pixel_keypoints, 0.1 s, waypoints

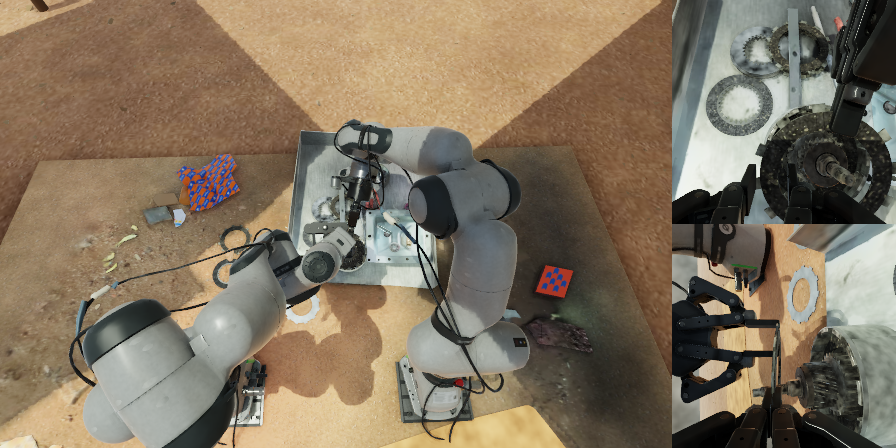R 44 34 1086, -22 97 3, 7 -2 100, 4. L -14 87 1082, 7 -2 100, 100 -3 -7, 30. Camera 1139, -1 -46 -89

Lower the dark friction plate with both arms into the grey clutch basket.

R523464504515518518515518509 L490547474502540477486541477
